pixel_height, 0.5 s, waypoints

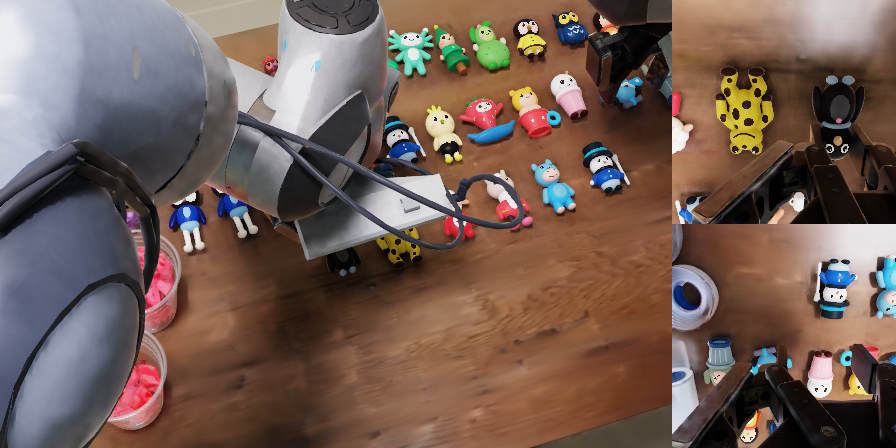R 317 760 599, 0 100 0, -94 0 -34, 54. L -2 829 455, 0 100 -2, -94 0 -35, 24. Camera 864, 0 87 49, 100 0 0

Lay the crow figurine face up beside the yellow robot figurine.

R631086104500500500499 L340236024498499498476
